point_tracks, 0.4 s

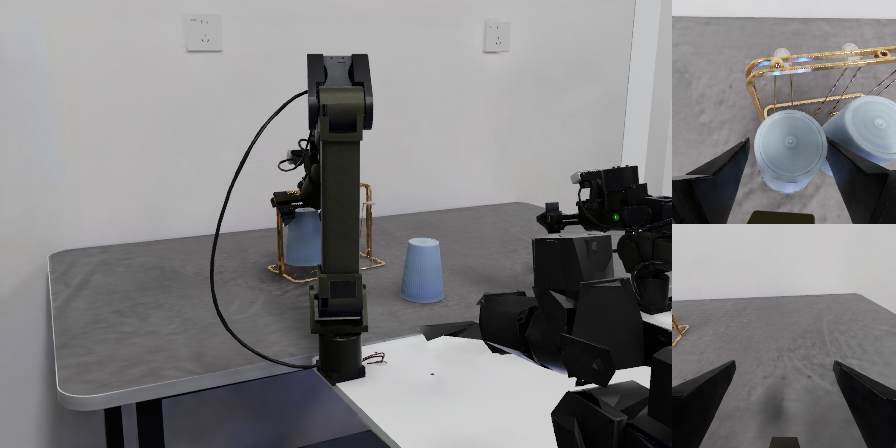R 467 -12 1405, -37 2 93, 93 -5 37, 94. L -66 -9 1359, -31 53 79, 90 -11 43, 74. Camera 449, 0 -97 -24
0: (602.7, 216.6, 1.294)
1: (537.8, 219.6, 1.384)
2: (581.8, 217.1, 1.426)
10: (320.6, 185.5, 1.264)
11: (324.3, 217.2, 1.379)
12: (281.4, 222.1, 1.339)

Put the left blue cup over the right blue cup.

10: (320.8, 185.6, 1.266)
11: (319.5, 217.7, 1.376)
12: (287.2, 221.2, 1.347)
